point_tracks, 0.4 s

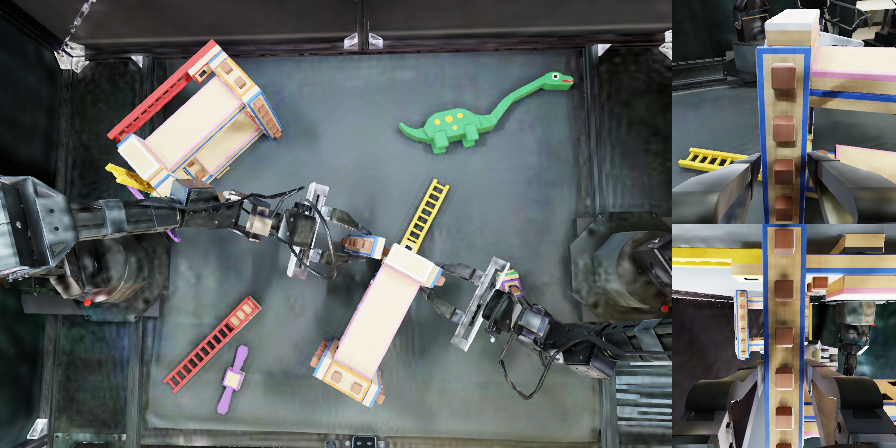R 147 85 737, -86 -44 27, -47 88 -6, 31. L 41 34 741, 95 26 18, -26 97 -5, 31. Camera 862, -6 -10 -99
0: (497.3, 312.6, 0.705)
1: (433.9, 262.4, 0.739)
2: (419.6, 290.3, 0.736)
10: (290.2, 225.5, 0.719)
11: (357.4, 259.8, 0.739)
12: (365.3, 229.7, 0.742)

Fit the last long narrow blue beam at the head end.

0: (496.9, 312.5, 0.706)
1: (429.4, 270.9, 0.741)
2: (423.8, 281.8, 0.740)
10: (294.0, 224.9, 0.724)
11: (362.7, 250.5, 0.746)
12: (365.9, 238.7, 0.747)
